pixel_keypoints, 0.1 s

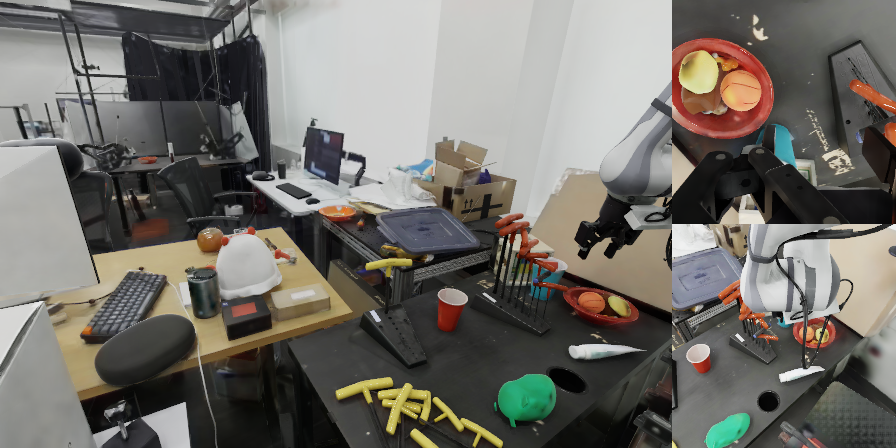R 656 79 825, 0 83 56, -100 2 -4, 66. Camera 611, 1 -93 -36

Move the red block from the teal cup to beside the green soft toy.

R768479585762537570737539566
